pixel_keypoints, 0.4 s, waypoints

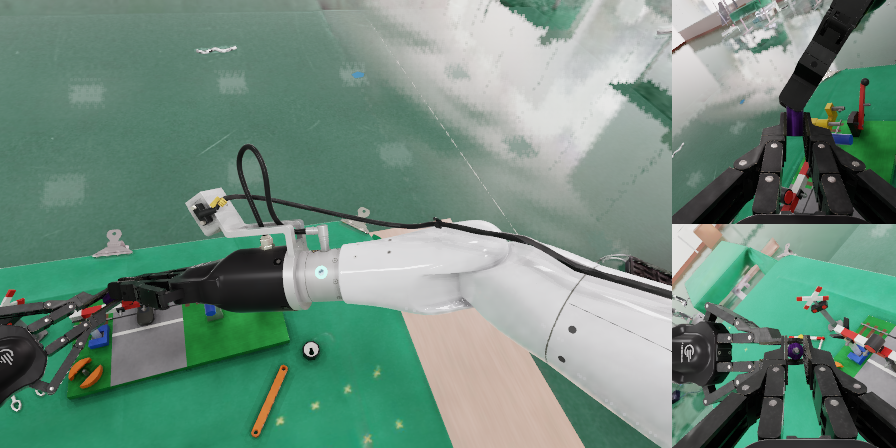R -270 81 509, -96 9 25, 23 -18 96, 13. L -292 97 513, 57 -46 68, 61 79 1, 13. Camera 742, 9 -63 -77

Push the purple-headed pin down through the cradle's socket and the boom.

R371588497274604486301585511 L167709501277621501268603501
